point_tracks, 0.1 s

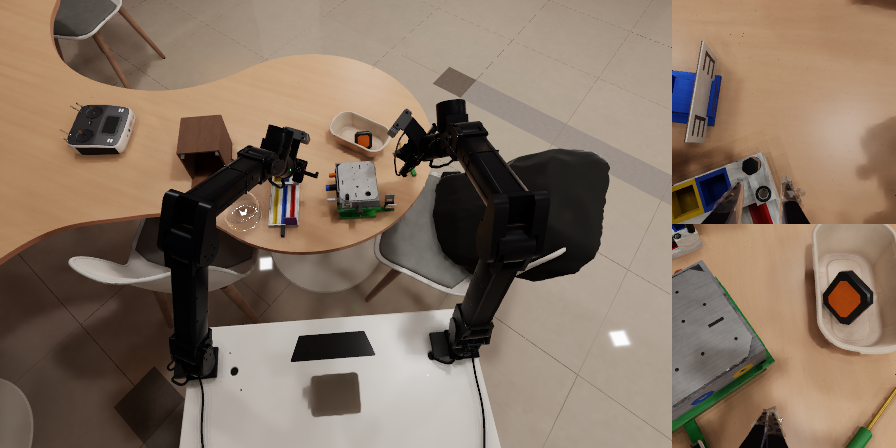R 159 -181 964, -58 -2 82, 56 -73 38, 0. L -113 -155 1046, 21 -9 97, 93 32 -17, 20. Camera 927, -1 -47 -88
0: (433.9, 147.3, 0.866)
1: (395.4, 156.8, 0.960)
2: (399.2, 151.7, 0.968)
10: (280.5, 166.5, 0.929)
11: (302.2, 171.2, 1.042)
12: (289.4, 167.1, 1.049)

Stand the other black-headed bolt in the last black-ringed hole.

0: (433.8, 147.3, 0.866)
1: (395.4, 156.8, 0.960)
2: (399.2, 151.7, 0.968)
10: (286.2, 164.6, 0.877)
11: (310.9, 171.7, 0.987)
12: (298.2, 165.9, 0.996)
